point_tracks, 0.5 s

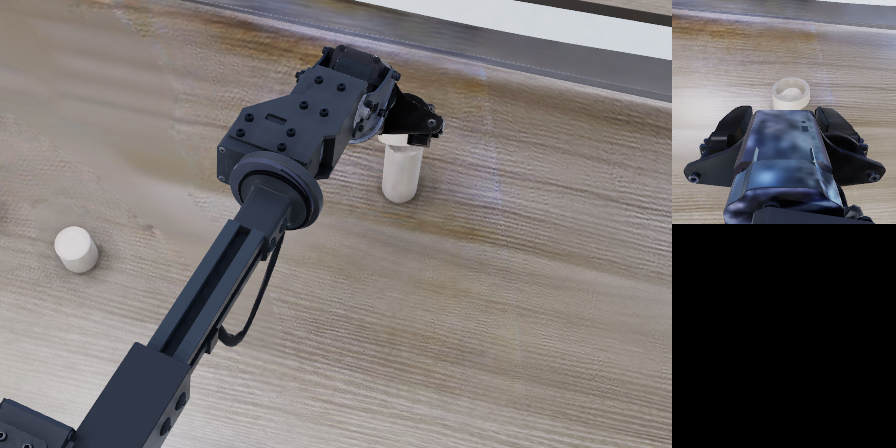R 30 -71 767, 22 -2 98, 97 14 -21, 51. Camera 836, 0 -38 -93
0: (342.8, 108.7, 0.650)
1: (330.1, 117.0, 0.774)
2: (427.8, 129.1, 0.759)

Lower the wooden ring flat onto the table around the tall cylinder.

0: (376.1, 100.6, 0.678)
1: (357.8, 112.0, 0.803)
2: (453.2, 116.8, 0.788)
